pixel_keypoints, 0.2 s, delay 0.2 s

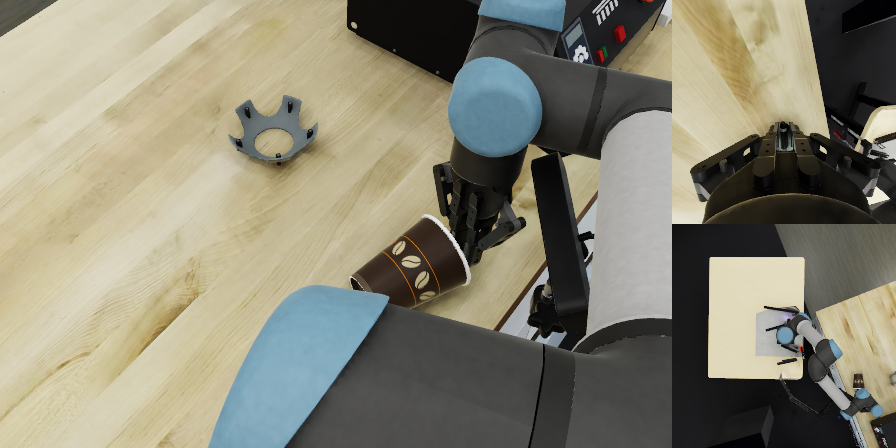R 146 26 926, -9 79 61, 53 55 -64, 14. Camera 773, 1 -61 -79

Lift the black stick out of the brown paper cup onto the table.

R649401498624525493635540503
